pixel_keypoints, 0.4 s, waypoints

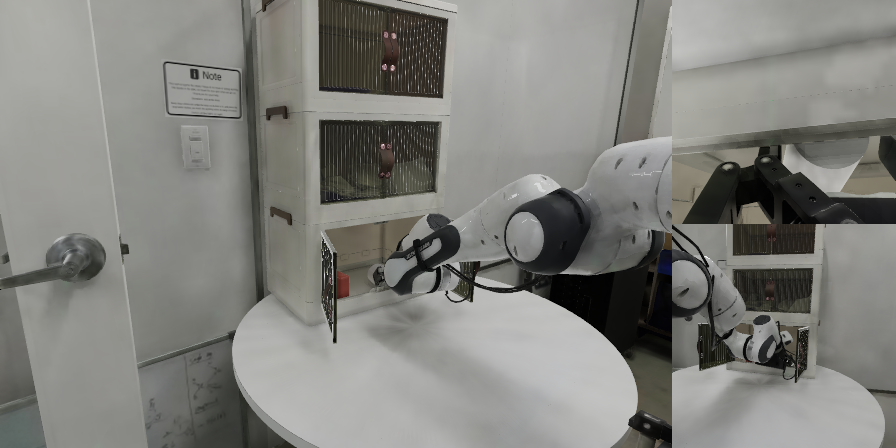R 159 178 1176, -23 52 82, -95 5 -30, 71. Camera 486, 0 -97 -23

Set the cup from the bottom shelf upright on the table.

R567562502566585503537590500
